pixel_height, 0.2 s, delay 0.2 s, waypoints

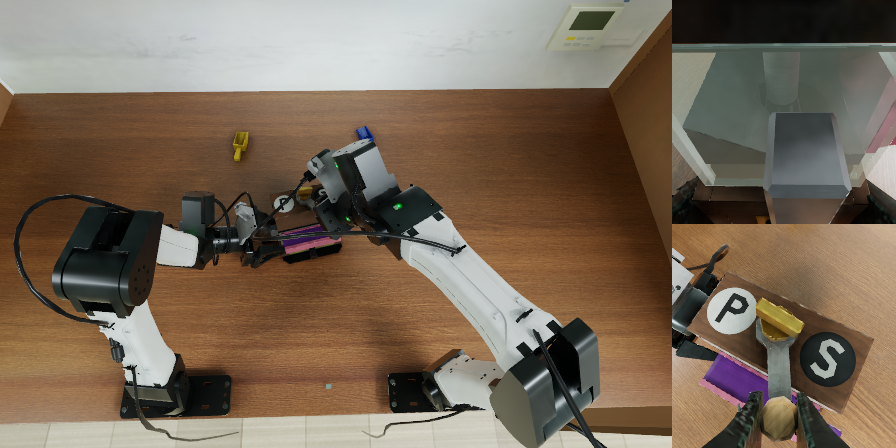R -11 662 350, -47 76 45, 74 6 67, 16. L -109 836 363, 91 36 23, 25 -3 -97, 64. Camera 878, 1 90 43, 100 -2 0

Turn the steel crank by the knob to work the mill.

R330181216504500494492 L279236041502499501459
